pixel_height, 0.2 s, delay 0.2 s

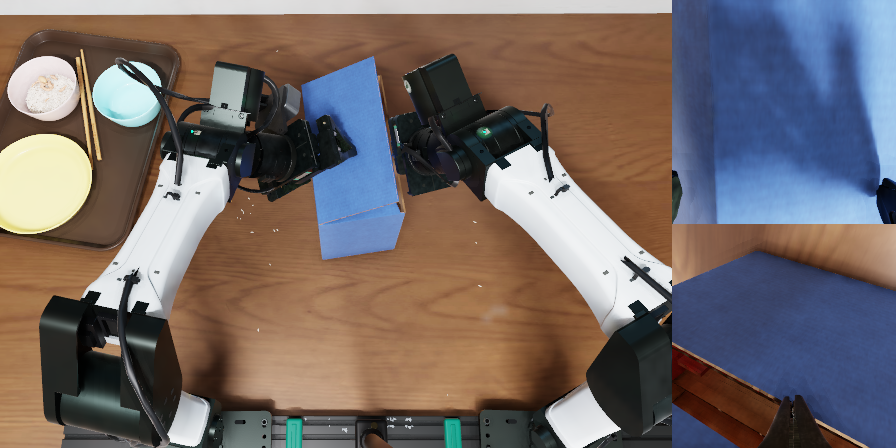R 86 723 358, -30 87 39, 21 45 -87, 0. L -17 722 343, 66 71 25, 71 -70 10, 90. Camera 908, -1 94 33, 100 1 0

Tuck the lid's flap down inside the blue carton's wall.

R381160201495492527500 L343170183496506505501
